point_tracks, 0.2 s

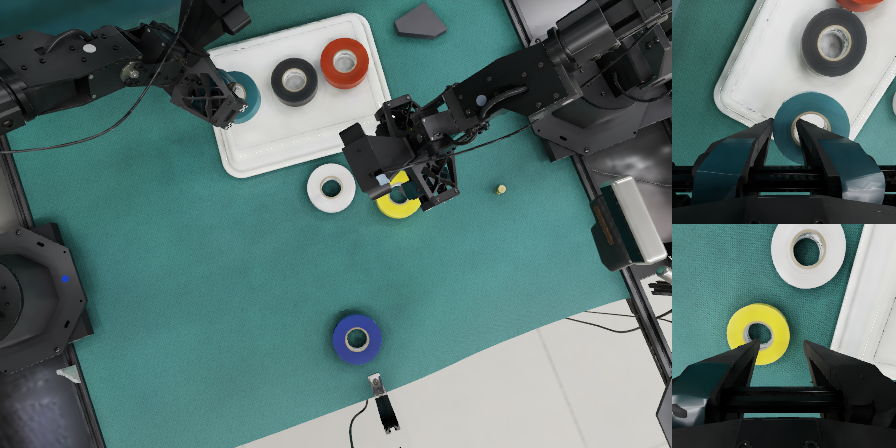R 89 -77 670, -25 21 94, -43 -90 9, 44. L -162 -201 643, 27 -17 95, 70 71 -7, 22. Camera 719, 0 -9 -100
0: (431.5, 140.9, 0.557)
1: (404.9, 191.2, 0.667)
2: (386.2, 153.5, 0.673)
10: (171.9, 71.9, 0.530)
11: (233.5, 94.3, 0.642)
12: (213.6, 74.0, 0.645)

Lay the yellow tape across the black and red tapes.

0: (428.4, 147.1, 0.578)
1: (403.2, 195.0, 0.689)
2: (385.0, 158.0, 0.695)
10: (179.3, 74.1, 0.549)
11: (233.1, 90.2, 0.661)
12: (223.9, 80.9, 0.663)
